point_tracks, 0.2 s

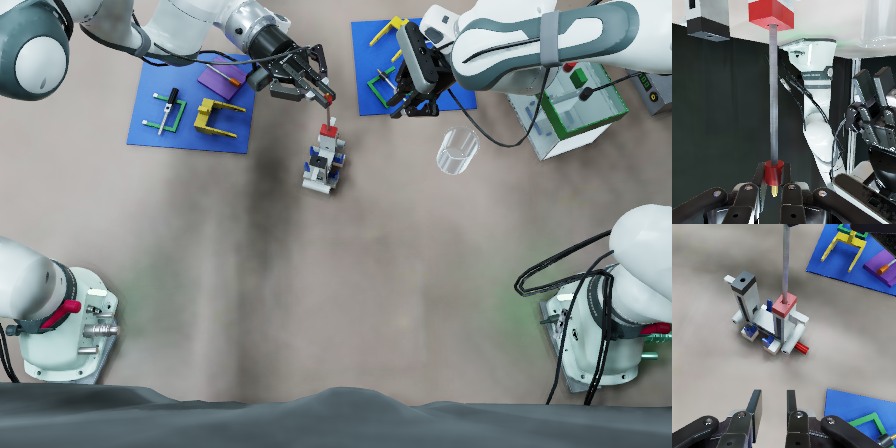R 118 -229 1093, -52 38 76, -26 -92 28, 24. L -19 -231 1011, 71 67 -20, 71 -68 21, 16. Camera 1146, 1 -29 -96
0: (436.8, 71.4, 1.001)
1: (399.6, 117.0, 1.087)
2: (393.1, 97.7, 1.099)
10: (279.7, 56.0, 1.035)
11: (332.3, 90.5, 1.014)
12: (318.3, 102.9, 1.007)

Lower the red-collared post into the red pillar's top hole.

0: (436.7, 71.3, 1.001)
1: (399.6, 117.1, 1.087)
2: (393.0, 97.6, 1.099)
10: (278.8, 55.2, 1.033)
11: (328.1, 92.6, 1.011)
12: (320.0, 99.7, 1.007)
